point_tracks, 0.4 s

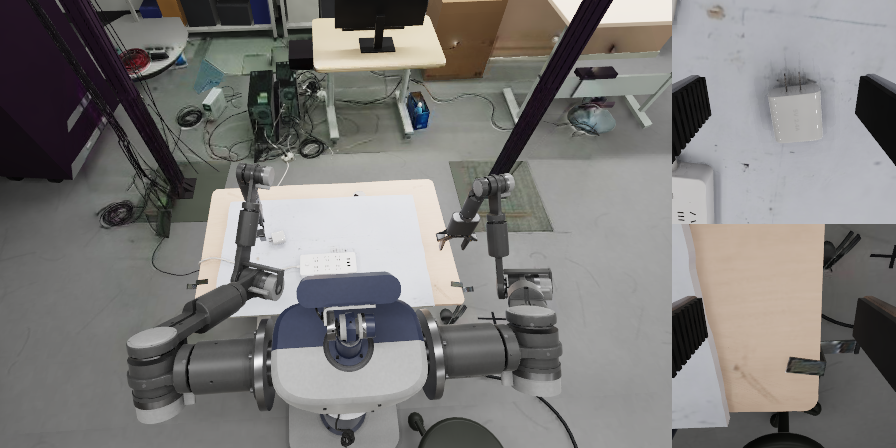R 428 90 1307, 1 59 81, 100 -1 0, 74. L -277 27 1335, 1 55 84, -19 -82 54, 75. Camera 1236, -1 -54 -84
0: (460.3, 229.4, 1.210)
1: (438.6, 248.2, 1.307)
2: (463.9, 248.0, 1.307)
10: (256.6, 212.9, 1.234)
11: (262.0, 220.8, 1.360)
12: (263.9, 241.6, 1.310)

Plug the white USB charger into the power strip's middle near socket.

0: (460.4, 228.9, 1.209)
1: (438.6, 247.8, 1.306)
2: (464.0, 247.5, 1.306)
10: (266.4, 212.9, 1.263)
11: (269.4, 220.8, 1.388)
12: (274.6, 240.5, 1.340)
